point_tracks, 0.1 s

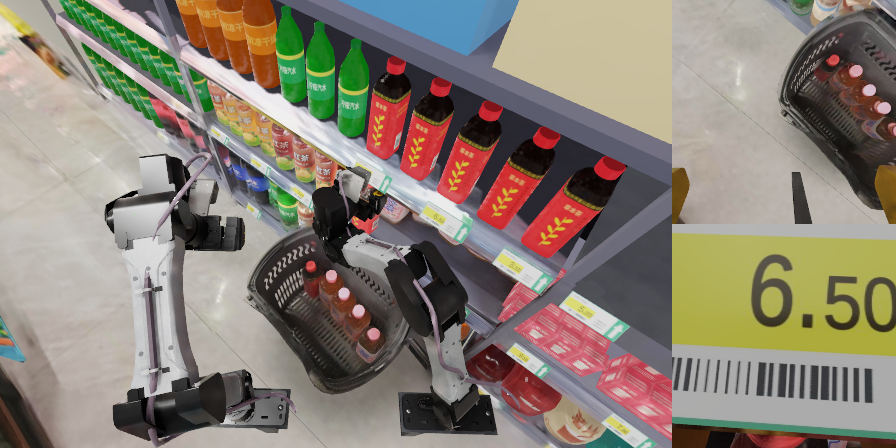R 84 -103 895, 61 -64 47, 79 49 -37, 71. L -251 22 701, -1 13 99, 100 1 1, 94. Camera 1405, 1 -55 -83
0: (340.4, 212.8, 0.839)
1: (354.7, 175.3, 0.912)
2: (384.5, 191.4, 0.878)
10: (183.9, 228.2, 0.582)
11: (237.9, 235.6, 0.702)
12: (179.9, 234.8, 0.700)

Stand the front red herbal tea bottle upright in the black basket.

0: (341.2, 209.2, 0.842)
1: (361.4, 175.0, 0.907)
2: (378.0, 184.3, 0.889)
